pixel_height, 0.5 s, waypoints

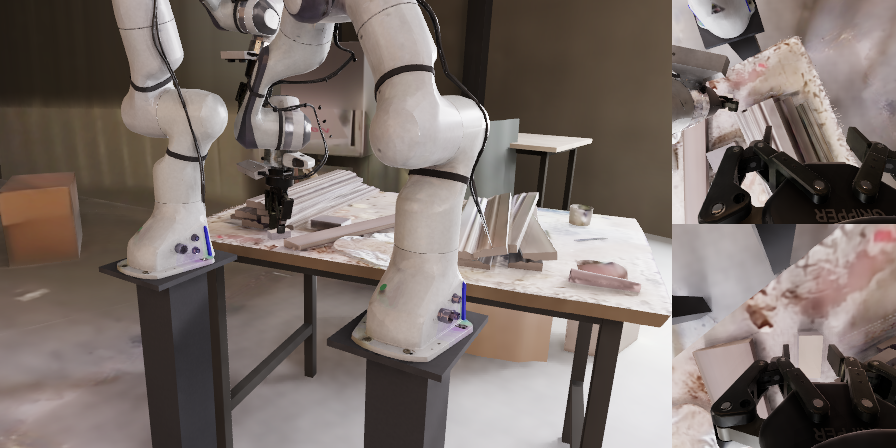R -156 393 1350, -7 100 -4, -49 0 87, 49. L -255 121 1539, -23 95 -19, -64 0 77, 88. Camera 425, 0 27 96, 100 -1 0

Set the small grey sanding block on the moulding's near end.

R276230022499500502501 L248119304500500500500
